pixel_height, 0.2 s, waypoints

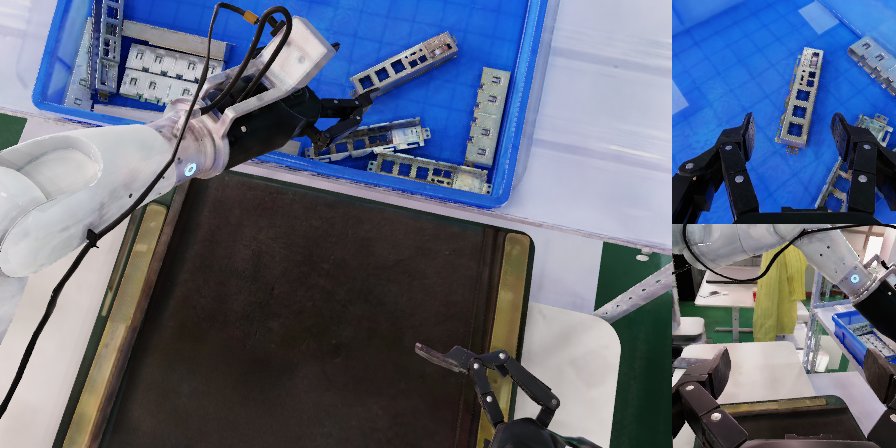R 38 669 59, -91 9 41, 41 -8 91, 94. L 18 817 427, 60 55 58, 66 8 -75, 59. Camera 1207, 0 95 30, 100 0 0

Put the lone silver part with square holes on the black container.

L353071390500500500501
